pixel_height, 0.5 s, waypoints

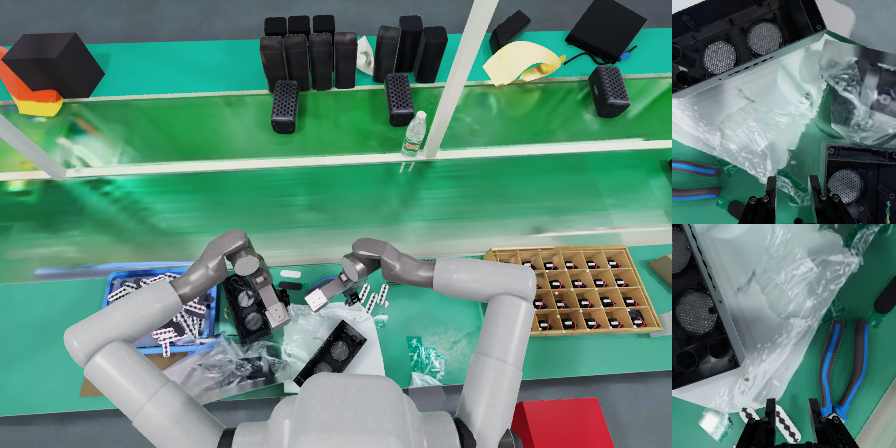R 28 1086 277, -14 99 -9, -52 0 85, 30. L -157 1047 223, 19 92 -34, -87 0 -49, 30. Camera 1177, 0 90 43, 100 0 0

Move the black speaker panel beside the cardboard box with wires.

R347327103485482520499 L298332111512566502499
